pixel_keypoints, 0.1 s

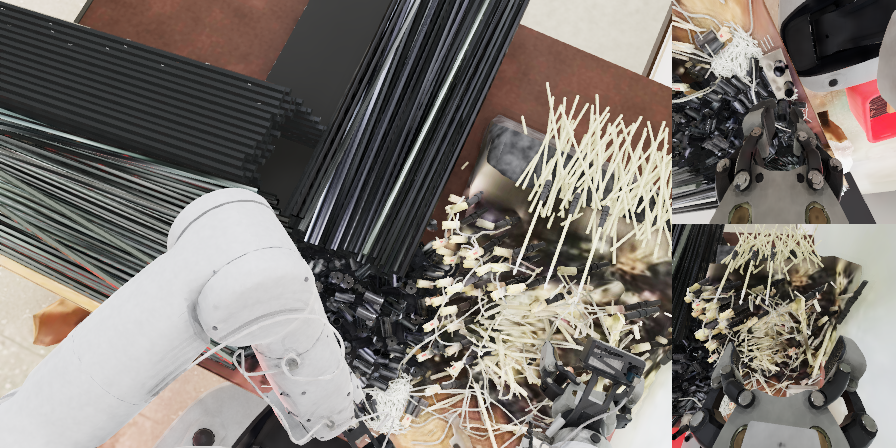R 358 192 950, 35 -58 73, 91 39 -13, 120. L -6 297 1068, 8 34 94, -81 57 -14, 16. Camera 1216, 0 -24 -97

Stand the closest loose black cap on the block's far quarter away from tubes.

L498768498494787499511772497
